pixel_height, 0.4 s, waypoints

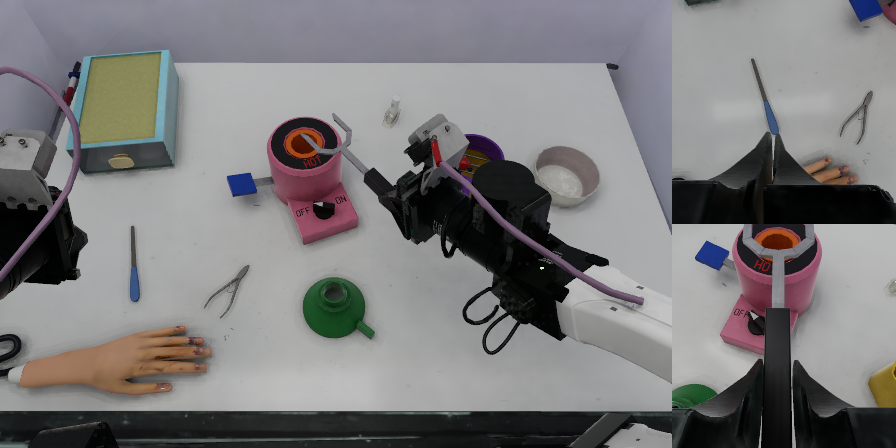R 78 549 370, -62 27 74, 76 -2 65, 18. L -304 506 280, 6 56 82, 100 0 -7, 0. Camera 727, 0 86 51, 100 -1 0

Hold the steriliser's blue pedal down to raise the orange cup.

R393197177496500498482 L077235221499500500500
